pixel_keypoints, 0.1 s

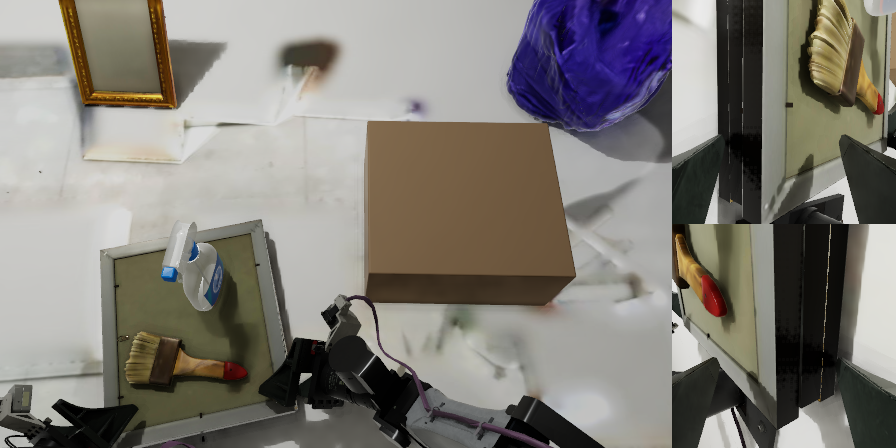R -83 265 889, -79 -5 61, 58 25 77, 87. L -348 305 862, 35 -54 77, 63 -47 -62, 87. Camera 963, 0 -44 -90

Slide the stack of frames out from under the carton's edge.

R479746486392737459433734474 L223881491292782486277815492
